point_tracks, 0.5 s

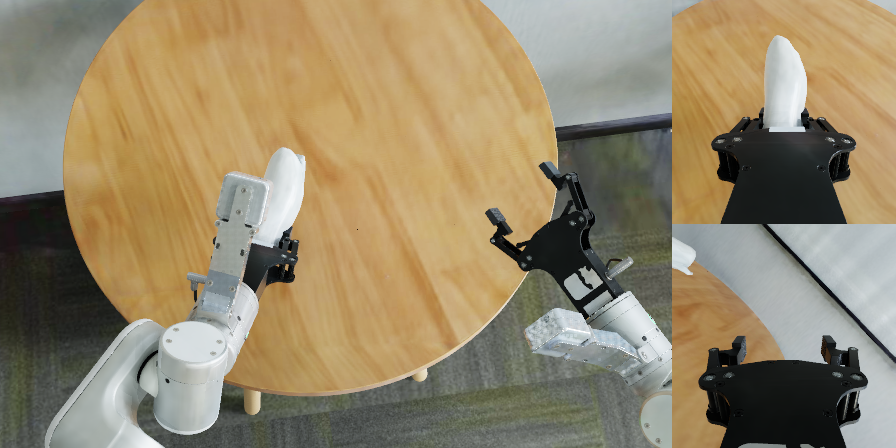R 195 -26 984, -53 -80 28, 61 -59 -53, 70. L -74 12 1041, 20 -46 86, 97 24 -9, 32. Camera 1056, 0 -34 -94
0: (596.2, 294.0, 0.951)
1: (495.0, 224.0, 1.008)
2: (557.1, 171.4, 0.960)
10: (235.7, 292.8, 0.938)
11: (290.6, 240.7, 1.039)
12: (244.6, 229.0, 1.044)

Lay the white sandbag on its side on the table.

0: (571.6, 330.7, 0.946)
1: (466.6, 266.6, 1.006)
2: (510.1, 217.4, 0.941)
10: (214.2, 276.8, 0.917)
11: (290.7, 241.7, 1.011)
12: (266.6, 224.0, 1.018)
